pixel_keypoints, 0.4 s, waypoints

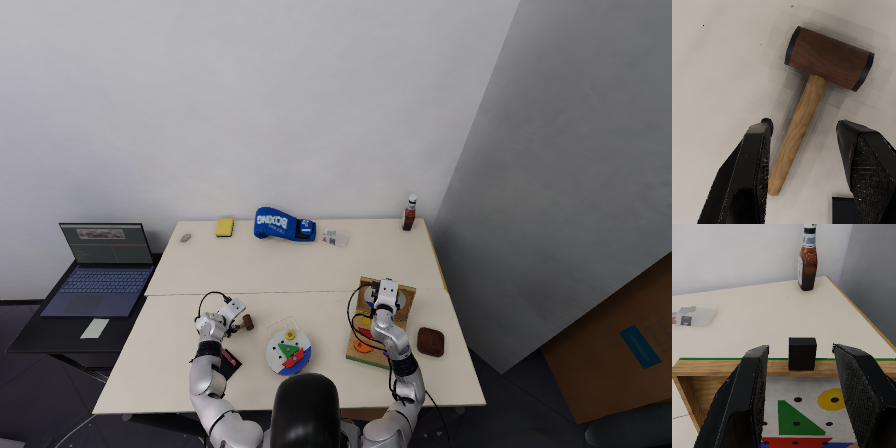R 164 191 912, 23 -52 82, 97 17 -17, 37. L -356 351 1001, 11 34 93, 77 56 -30, 35. Camera 1023, 0 -69 -73

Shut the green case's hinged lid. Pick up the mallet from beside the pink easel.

R549626528541581526562588524 L385652524408662520395644523
